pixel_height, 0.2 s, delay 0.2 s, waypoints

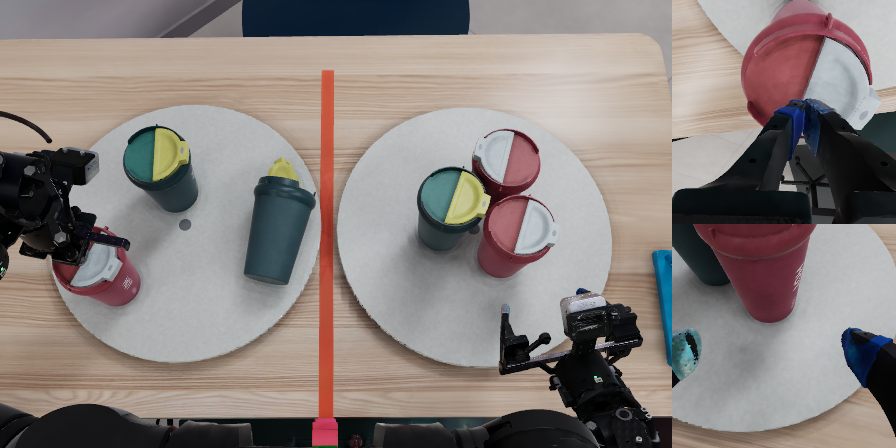R 247 848 199, -18 50 85, 98 1 20, 90. L -315 794 244, -1 100 -6, 98 0 -20, 0. Camera 964, -1 94 34, 100 1 0

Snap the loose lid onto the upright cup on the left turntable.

R543302115500500500501 L089252174500500500500
